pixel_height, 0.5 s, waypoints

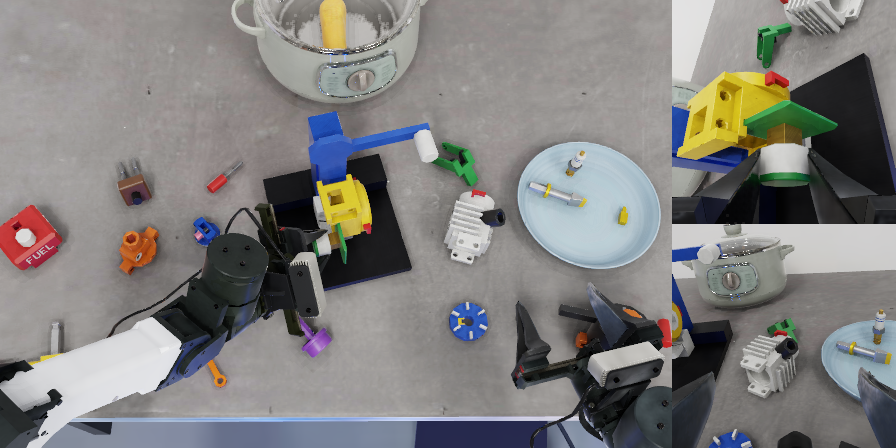R 253 747 236, -27 21 94, 96 14 25, 88. L -20 783 324, 59 48 65, 18 70 -69, 28. Camera 878, 0 91 41, 100 0 0

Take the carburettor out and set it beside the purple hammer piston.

L324258095499500500472
